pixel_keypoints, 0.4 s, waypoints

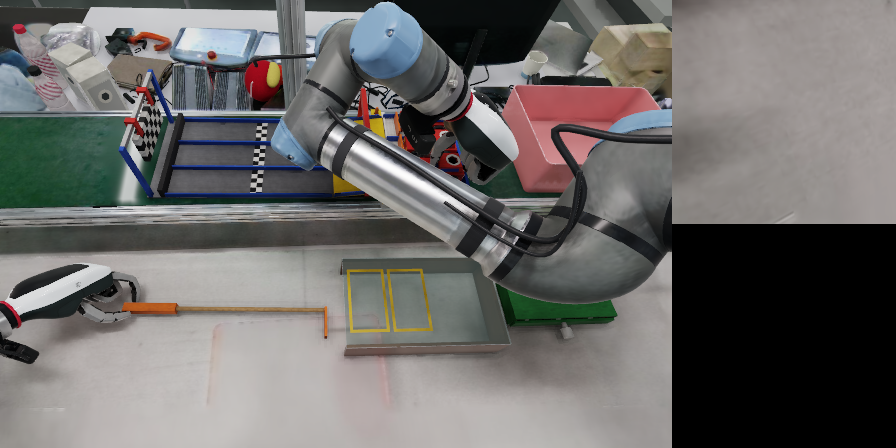R 228 -119 729, -27 18 95, 96 10 25, 63, tips -19 103 199, -16 179 200, -17 126 121, -38 126 106, -58 118 91. L -442 181 790, 63 56 54, 11 -75 65, 20, tips 8 117 191, 5 153 193, 8 123 121, 30 123 107, 51 116 93. Camera 823, 5 -52 -85

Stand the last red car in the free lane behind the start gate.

R653377503604410510622415495t500499500i500500500m500500500 L242585500300618492295631509t500500500i500501500
